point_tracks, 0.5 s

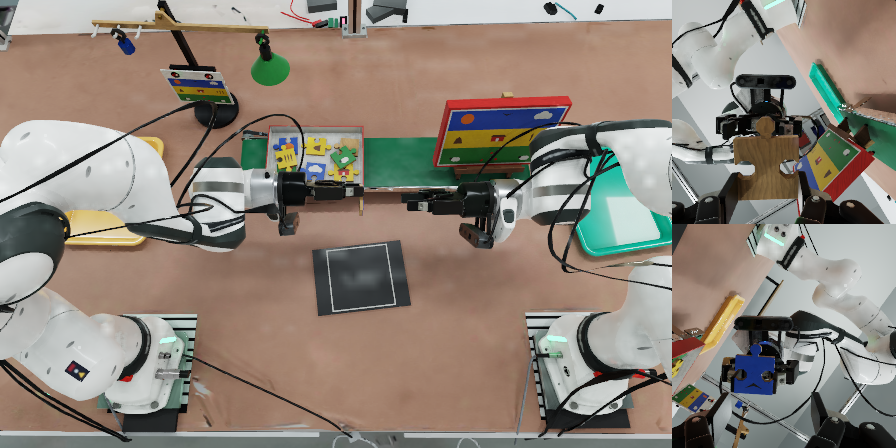R 148 -47 839, -100 3 0, 1 26 -97, 70. L 49 -74 861, 100 1 0, 1 -22 97, 51. Camera 1042, -3 -32 -95
0: (463.4, 200.1, 0.839)
1: (402.8, 197.6, 0.882)
2: (410.7, 206.3, 0.795)
10: (303.2, 189.1, 0.862)
11: (357.9, 187.5, 0.896)
12: (359.5, 192.1, 0.827)

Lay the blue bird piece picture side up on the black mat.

0: (449.6, 201.6, 0.853)
1: (391.1, 199.3, 0.901)
2: (395.9, 205.6, 0.813)
10: (302.7, 190.6, 0.859)
11: (358.2, 188.8, 0.871)
12: (358.6, 190.4, 0.841)
